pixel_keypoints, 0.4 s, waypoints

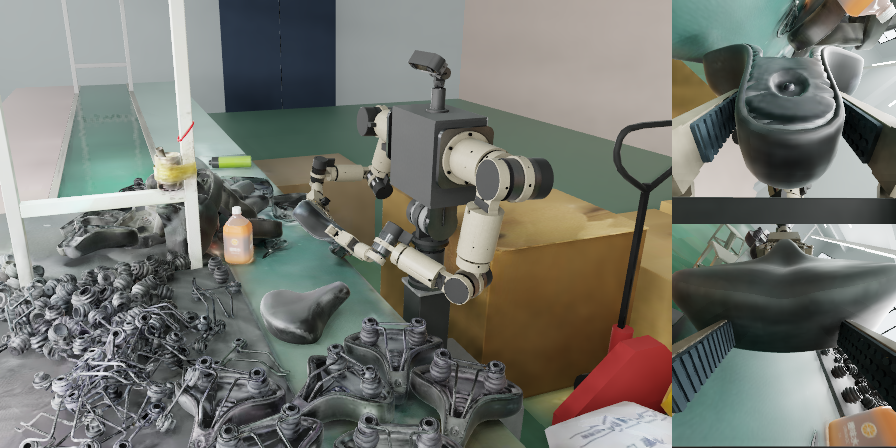R -61 -10 2214, 6 50 -86, -71 -59 -39, 76. L -1 41 2025, -37 -18 91, -70 -60 -40, 64. Camera 884, 0 -94 -34

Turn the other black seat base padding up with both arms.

R481473500492507499474488501 L514531501492510502507529500
